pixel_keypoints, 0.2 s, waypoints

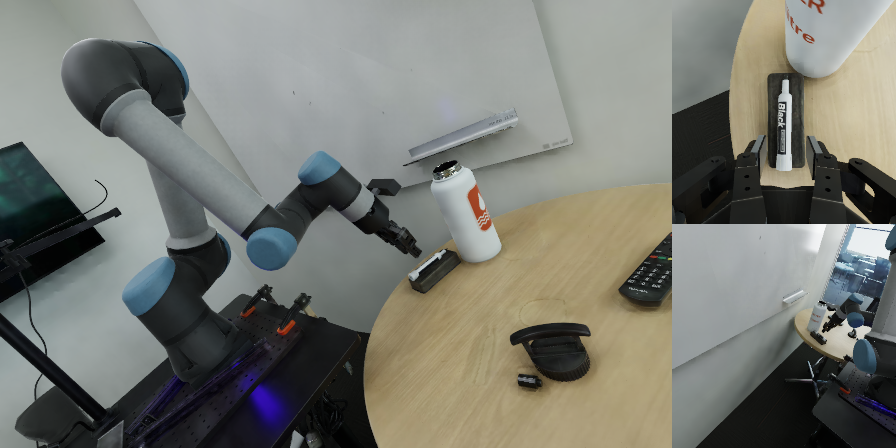R 166 57 738, 72 58 38, 38 12 -92, 36. Camera 455, -48 -82 -31

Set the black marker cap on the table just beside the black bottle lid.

R535489497563531501578540492
